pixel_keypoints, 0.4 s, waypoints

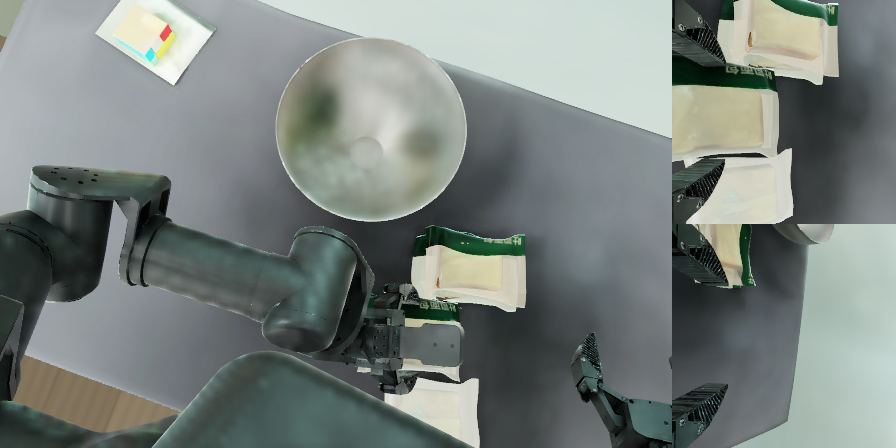R 389 152 749, 16 -68 72, 98 19 -4, 105. L 120 176 877, 47 17 87, -6 99 -16, 101. Camera 947, 0 -16 -99

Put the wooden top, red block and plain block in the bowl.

R813796500744658500839685500 L529641440564702448563583449
